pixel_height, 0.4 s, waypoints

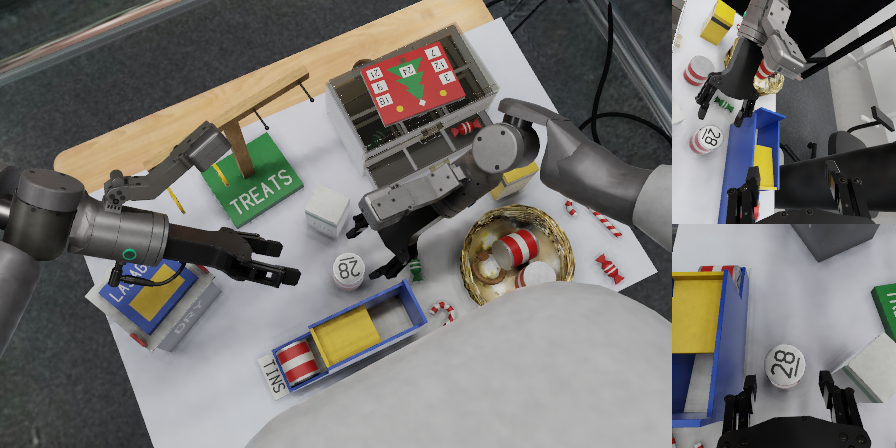R 43 920 214, -64 68 -34, -47 1 88, 60. L -64 747 163, 87 50 -7, 36 -71 -61, 62. Camera 1012, 0 96 27, 100 0 0

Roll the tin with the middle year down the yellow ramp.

R349271033500500500499 L280262264500500500501
